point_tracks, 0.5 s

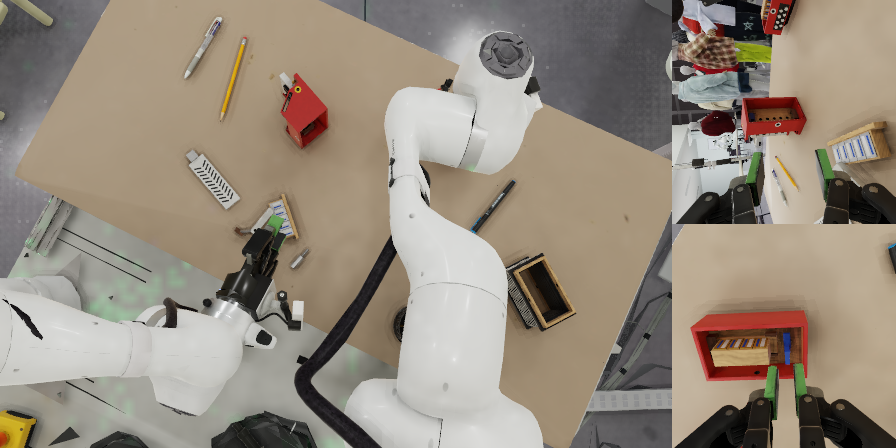R 214 -170 1106, 0 13 99, 36 92 -12, 12. L -104 9 1080, 40 -80 45, 1 49 87, 45. Camera 1181, 0 -13 -99
0: (468.1, 110.1, 0.987)
1: (450.3, 122.8, 1.108)
2: (457.1, 138.9, 1.104)
10: (246.3, 286.1, 1.027)
11: (279.4, 237.6, 1.109)
12: (276.0, 220.0, 1.052)

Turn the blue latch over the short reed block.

0: (465.2, 115.8, 1.016)
1: (447.9, 127.4, 1.137)
2: (454.7, 143.5, 1.133)
10: (246.1, 286.0, 1.027)
11: (279.3, 237.6, 1.109)
12: (275.9, 220.0, 1.052)
